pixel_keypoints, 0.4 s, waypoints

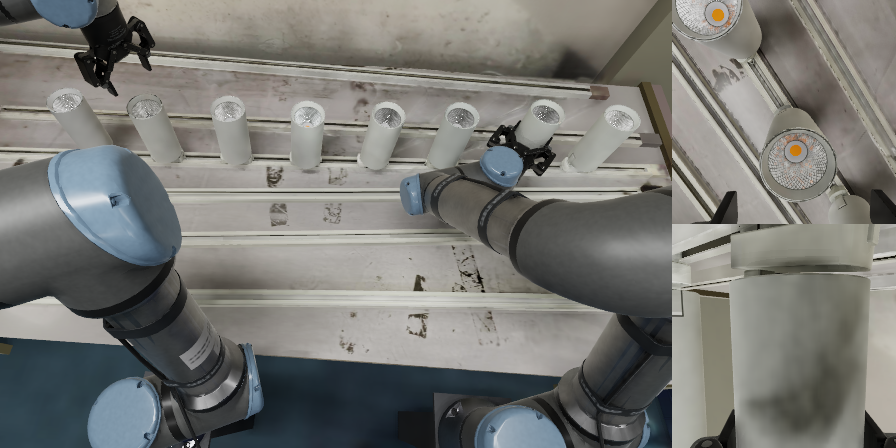R 473 -220 942, 63 -67 38, -77 -57 28, 76. L -421 -293 810, -8 45 89, 56 -72 41, 88. Camera 892, 2 -42 -91

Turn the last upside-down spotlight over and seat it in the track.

R670414504705375506683357495
